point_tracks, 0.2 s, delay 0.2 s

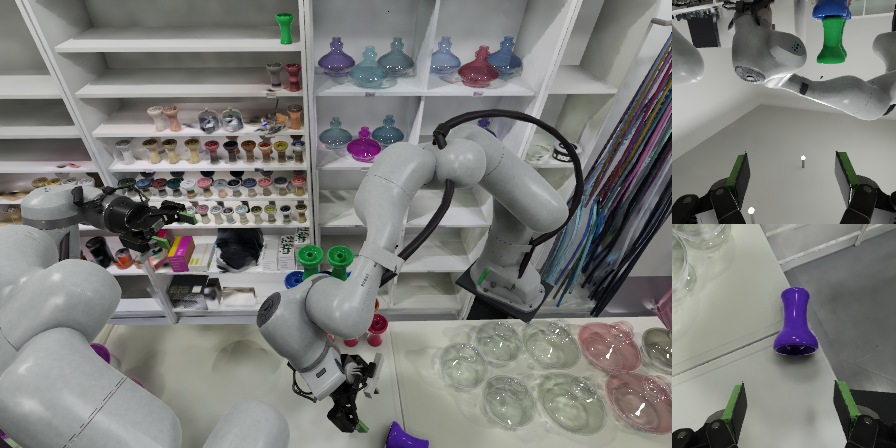R 73 404 816, 58 73 36, -34 62 -70, 80. L -330 18 806, 93 23 -29, 37 -60 71, 79. Camera 1136, 0 -76 -65
0: (337.7, 378.4, 0.773)
1: (376.0, 389.0, 0.851)
2: (363.3, 433.8, 0.781)
10: (138.2, 219.8, 0.841)
11: (196.5, 218.6, 0.841)
12: (165.8, 247.4, 0.770)

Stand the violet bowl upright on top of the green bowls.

0: (343.8, 384.8, 0.780)
1: (383.0, 397.2, 0.853)
2: (369.1, 441.6, 0.782)
10: (138.3, 219.8, 0.841)
11: (196.6, 218.5, 0.841)
12: (165.8, 247.3, 0.770)
